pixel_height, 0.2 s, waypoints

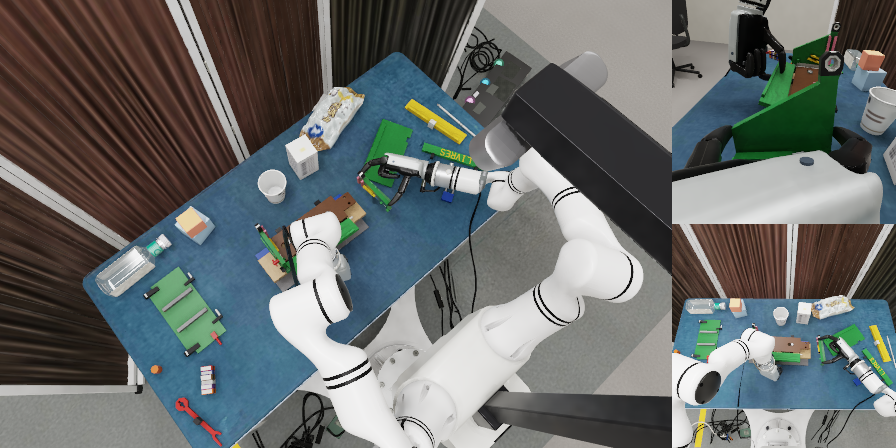R 100 1076 473, -69 24 -68, -71 -7 70, 94, tips -8 46 130, -8 156 136, -15 88 81, -33 87 76, -52 92 73. L -50 1109 316, -36 57 73, 31 82 -49, 7, tips -7 83 134, -5 116 141, 6 89 89, 23 90 84, 42 97 82. Camera 1201, 0 94 33, 100 0 0

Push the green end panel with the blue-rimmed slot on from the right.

R364183132477513510455t500499500i500501500 L316252093501500499493t500498501i500500500m500500500
